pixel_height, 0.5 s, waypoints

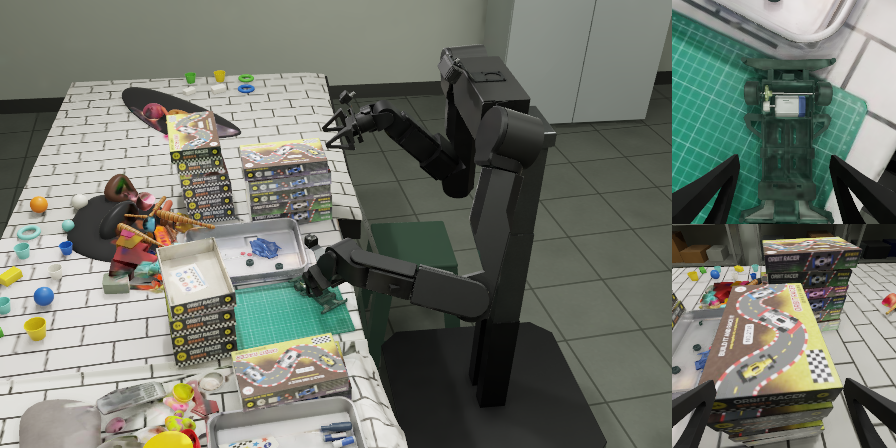R -22 986 1880, -93 36 -10, -10 2 99, 99. L -37 1186 1456, -30 88 36, 77 0 64, 71. Camera 1222, 0 56 83, 100 0 0

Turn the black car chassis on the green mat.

R328135239500500500499 L322292018499501500501
